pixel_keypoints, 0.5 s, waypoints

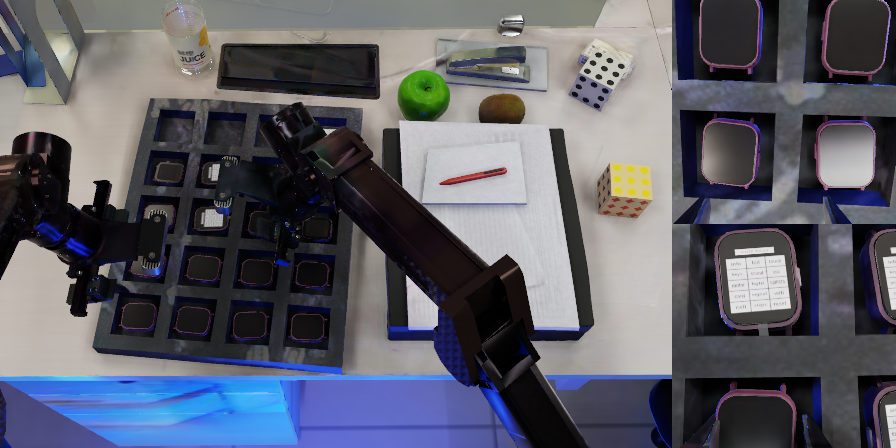R -99 -3 992, -48 32 81, 9 -91 41, 38. L -275 57 910, 29 38 88, -6 92 -38, 51. Camera 914, -1 -45 -90

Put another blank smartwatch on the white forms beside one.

R470443477430512482434466478 L241484517291575515301500515
